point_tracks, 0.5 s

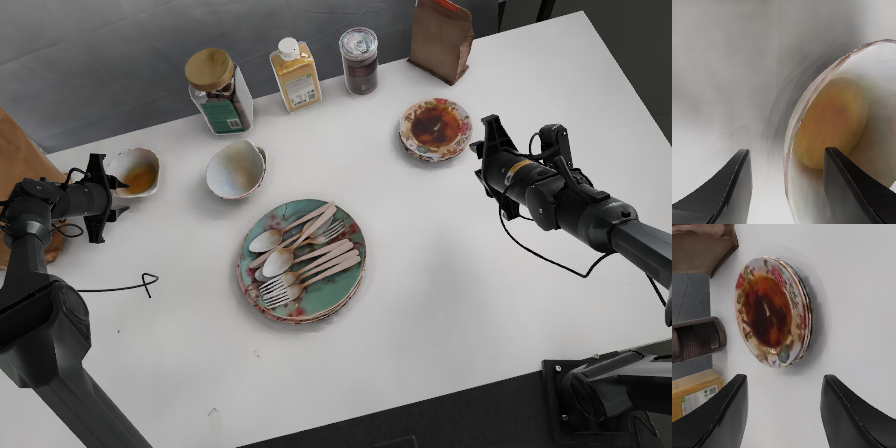R 235 -106 801, -17 -34 92, 32 87 38, 40. L -421 -54 970, 22 -11 97, 8 -99 -13, 36. Camera 838, -12 -42 -90
0: (518.9, 177.5, 0.690)
1: (477.0, 141.6, 0.789)
2: (484.7, 175.5, 0.812)
10: (76.9, 200.3, 0.854)
11: (121.9, 182.1, 0.966)
12: (121.3, 210.3, 0.974)

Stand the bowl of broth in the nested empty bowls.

0: (518.8, 177.4, 0.690)
1: (476.9, 141.2, 0.789)
2: (484.6, 175.5, 0.812)
10: (81.4, 199.2, 0.866)
11: (124.5, 180.6, 0.978)
12: (124.3, 208.5, 0.986)
